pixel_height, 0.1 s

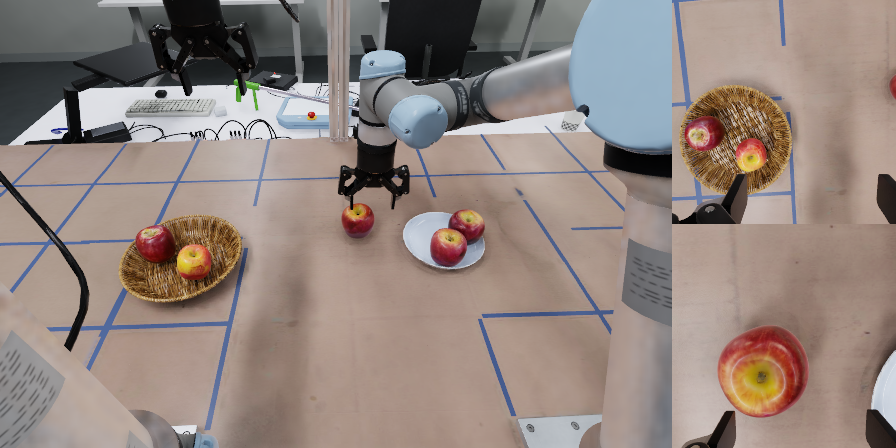R 76 530 632, 0 100 0, 100 0 -1, 88. L -199 249 592, 1 100 7, 100 -1 -3, 88. Camera 625, -1 68 74, 100 1 0

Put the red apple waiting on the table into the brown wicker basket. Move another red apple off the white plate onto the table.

R404199142500502500501
